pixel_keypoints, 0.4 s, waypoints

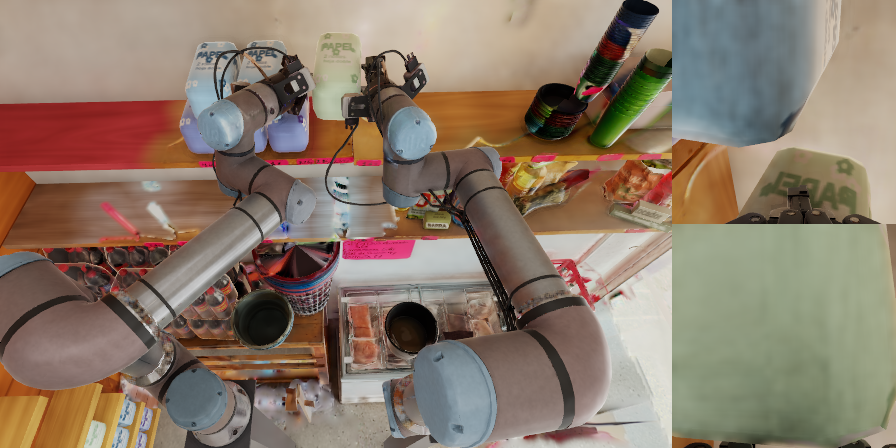R 68 -333 858, -19 -62 76, 1 -78 -63, 45. L -62 -335 858, 46 -56 69, 1 -78 -63, 0. Camera 1096, -1 -57 -82

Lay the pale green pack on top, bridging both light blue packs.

R505268427494271441495217434 L399264429437238437437247433
